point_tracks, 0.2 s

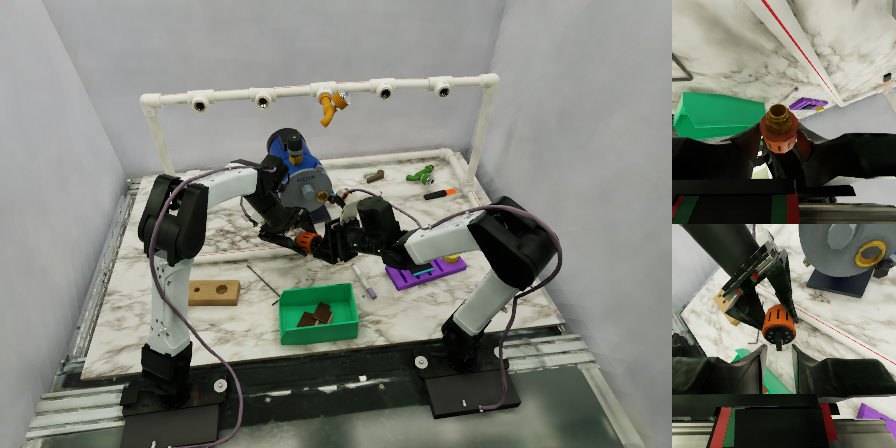R -27 58 1031, -76 -9 64, 64 -29 71, 35. L -75 45 1067, 46 63 62, 49 -77 42, 52. Camera 886, 0 -72 -70
0: (364.4, 254.8, 0.954)
1: (317.1, 251.6, 1.012)
2: (332.0, 244.1, 1.051)
10: (280.3, 211.0, 0.992)
11: (313.4, 231.0, 1.082)
12: (298.7, 253.5, 1.052)

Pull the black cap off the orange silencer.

0: (361.5, 253.5, 0.958)
1: (314.6, 249.8, 1.015)
2: (329.4, 242.4, 1.054)
10: (280.3, 210.9, 0.992)
11: (309.3, 237.4, 1.073)
12: (303.0, 246.9, 1.060)
